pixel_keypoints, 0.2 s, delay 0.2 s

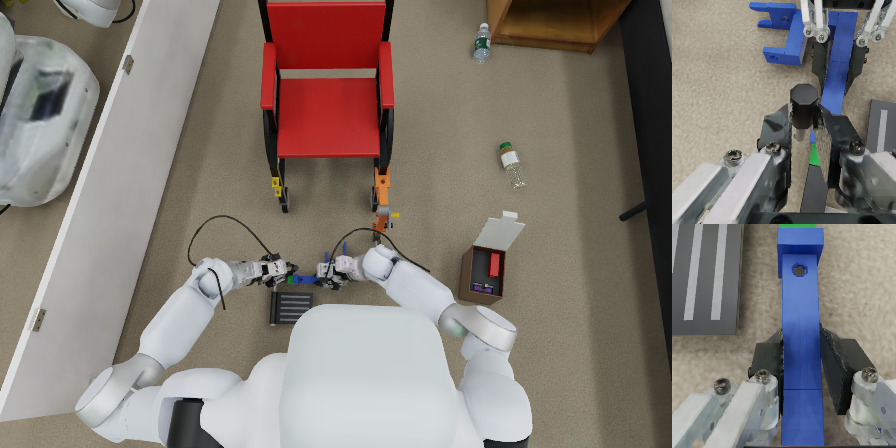R -68 180 1439, -65 25 72, 2 -94 34, 22. L -126 134 1355, 63 0 77, 21 96 -17, 16. Camera 1440, 0 -35 -94

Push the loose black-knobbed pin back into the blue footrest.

R503574500479588503479579497 L431592516466580503462572503
